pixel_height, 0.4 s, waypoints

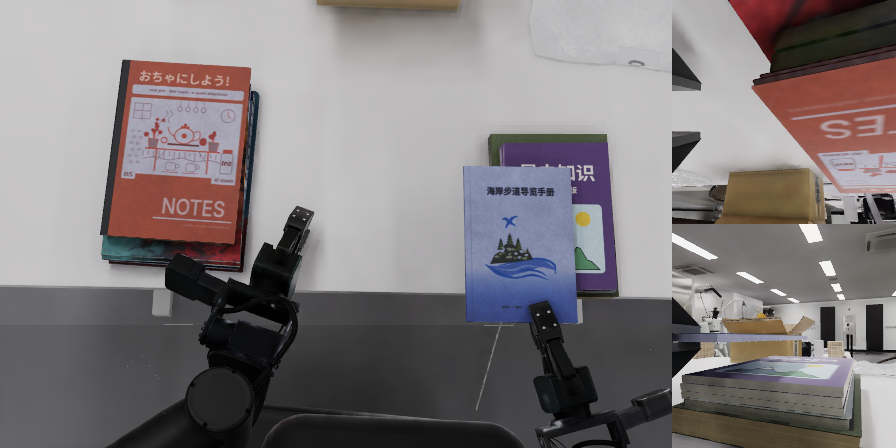R 266 1064 117, -26 0 97, -1 100 0, 6. L -50 1100 245, 31 49 81, 17 -87 46, 31. Camera 1152, 0 98 22, 100 0 0

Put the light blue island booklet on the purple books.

R571311079500499499494 L300226052500500500501
